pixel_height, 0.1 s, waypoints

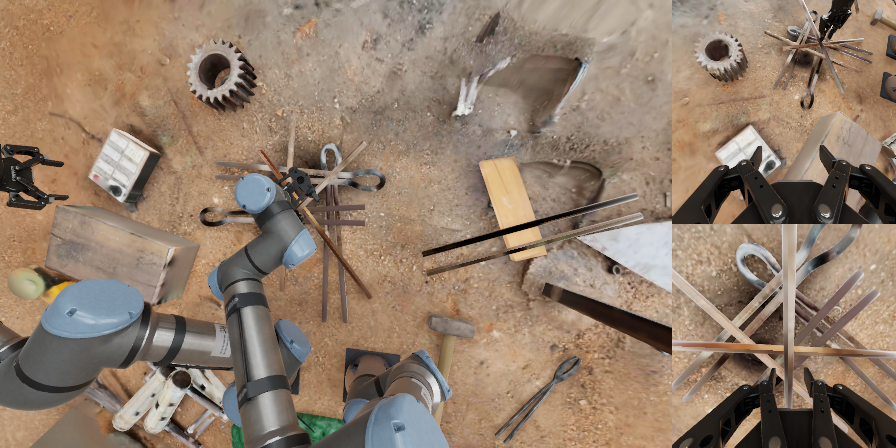R -268 852 38, -7 100 -7, 67 0 -74, 46. L -789 646 106, 35 94 -1, 30 -12 -95, 87. Camera 956, -16 99 0, 99 16 0

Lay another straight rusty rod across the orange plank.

R295212077500501500499 L065181311500499501501
